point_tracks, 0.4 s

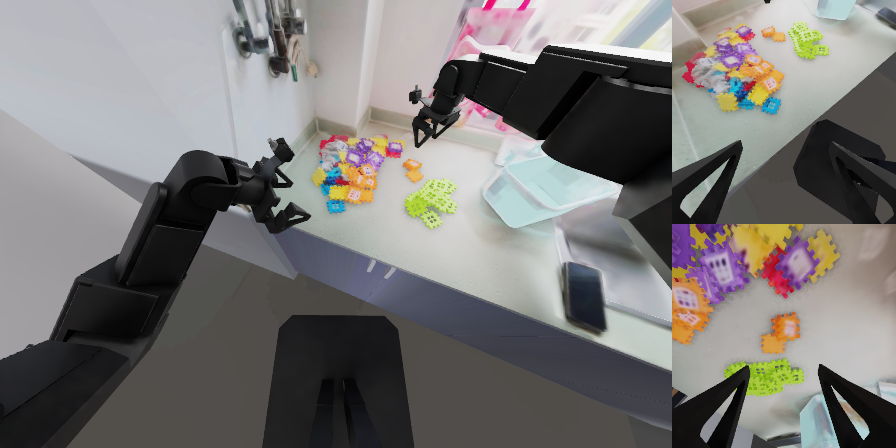R 281 -262 582, -1 52 85, 81 -50 32, 77. L -87 -53 409, 62 8 78, 47 76 -45, 99. Base. Camera 486, 1 -51 -86
0: (446.8, 96.7, 0.479)
1: (416.1, 145.0, 0.566)
2: (436.8, 133.9, 0.597)
10: (239.7, 186.9, 0.315)
11: (306.9, 220.3, 0.382)
12: (286.5, 181.4, 0.435)
base: (0.000, 0.000, 0.000)

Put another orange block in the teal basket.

0: (432.4, 101.4, 0.503)
1: (408.2, 148.8, 0.587)
2: (425.9, 135.4, 0.621)
10: (238.2, 183.4, 0.308)
11: (307.1, 217.7, 0.375)
12: (286.7, 177.7, 0.427)
base: (0.000, 0.000, 0.004)
